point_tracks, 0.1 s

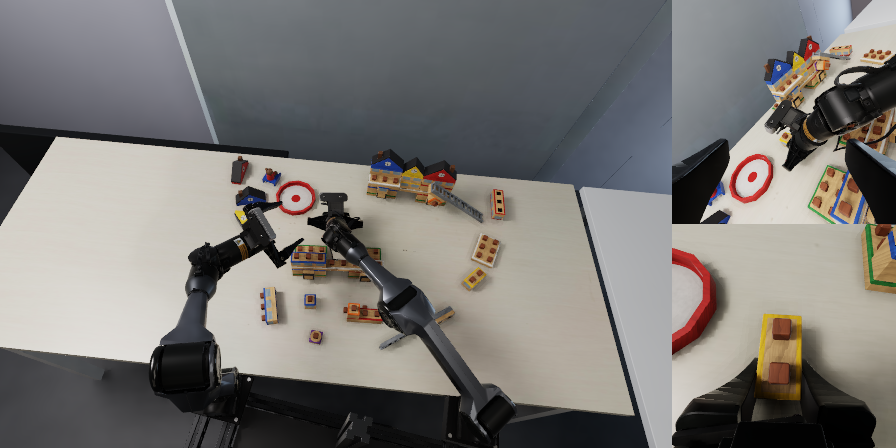R -1 -21 1229, 3 -23 97, 100 7 -1, 31. L -119 0 952, 70 -39 59, 51 86 -5, 97. Camera 1056, 3 -51 -86
0: (334.6, 226.4, 1.113)
1: (327.5, 216.8, 1.230)
2: (343.8, 217.9, 1.229)
10: (245.1, 244.9, 0.881)
11: (299.2, 244.7, 0.950)
12: (274.6, 203.3, 0.955)

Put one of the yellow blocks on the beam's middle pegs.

0: (334.5, 225.7, 1.108)
1: (329.0, 216.0, 1.225)
2: (342.1, 216.8, 1.225)
